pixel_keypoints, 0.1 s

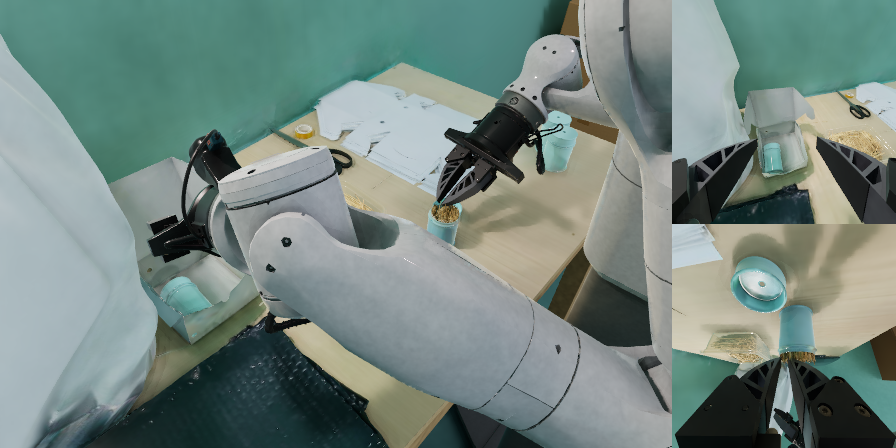R 172 -48 833, -65 76 4, 61 55 -57, 10. L -142 -10 589, -44 -6 89, 84 -37 40, 80. Camera 616, 0 -73 -68

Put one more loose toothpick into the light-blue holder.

R656353483601440487614453492
